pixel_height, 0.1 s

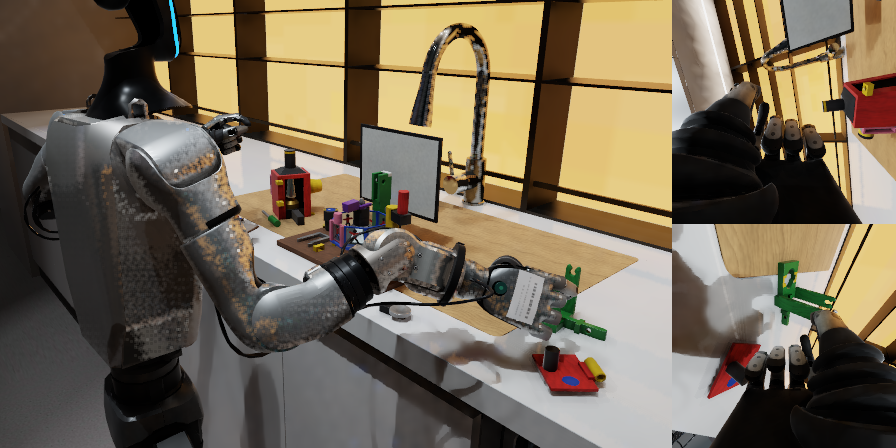R 261 309 630, 62 32 72, -74 -7 67, 26, tips -6 -75 142, -5 -116 143, 3 -82 91, 19 -84 92, 32 -91 85. L -166 172 1050, 93 -34 -16, 9 -21 97, 17, tips -2 87 136, -1 119 138, 6 89 85, 19 95 84, 32 100 78. Camera 378, 0 33 94, 100 0 0

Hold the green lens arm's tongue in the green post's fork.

R551293063500500501504t500499500i500501500 L247126206500500500504t500501500i500499500m500500500r500500500
